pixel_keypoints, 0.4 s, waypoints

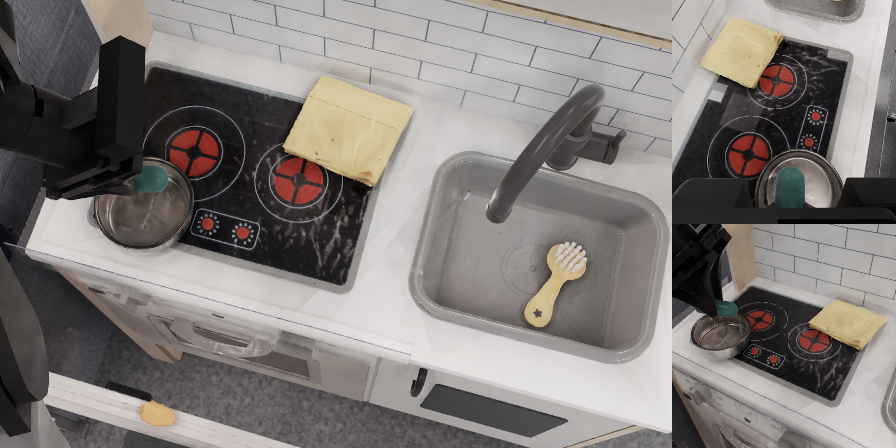R -201 -45 830, 62 22 76, 4 95 -31, 20. Camera 841, 0 -32 -95

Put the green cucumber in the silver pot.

R176376490292423483291453490
